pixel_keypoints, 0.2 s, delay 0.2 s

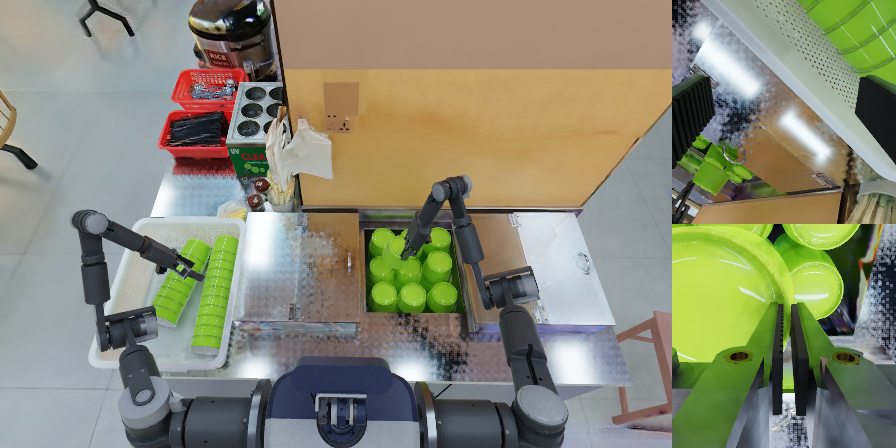R 236 109 1356, -16 59 79, 0 80 -60, 4. L -432 150 1236, 51 45 73, -60 -41 68, 74. Camera 1390, -1 -54 -84

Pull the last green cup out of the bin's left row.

R582529540577554536578559541 L291572504314592503331603505
